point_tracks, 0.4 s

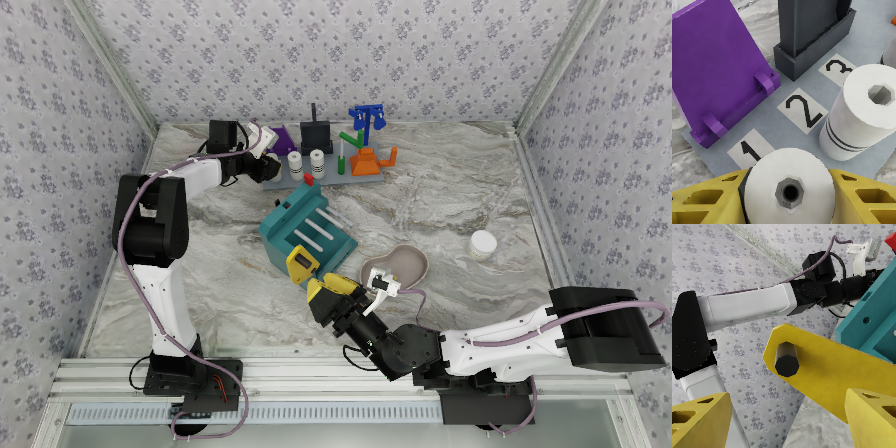R -23 102 638, -68 -68 29, 39 0 92, 57. L -177 -170 995, 50 -19 85, 77 55 -33, 36. Camera 855, -1 -50 -86
0: (371.4, 335.3, 0.604)
1: (313.0, 286.1, 0.602)
2: (331.8, 279.4, 0.673)
10: (239.3, 163.4, 0.894)
11: (278.4, 166.5, 0.986)
12: (263.9, 156.4, 1.004)

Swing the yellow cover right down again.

0: (371.4, 335.3, 0.604)
1: (313.2, 286.1, 0.603)
2: (331.7, 279.5, 0.673)
10: (239.1, 163.0, 0.893)
11: (280.4, 168.0, 0.983)
12: (261.2, 154.5, 1.007)
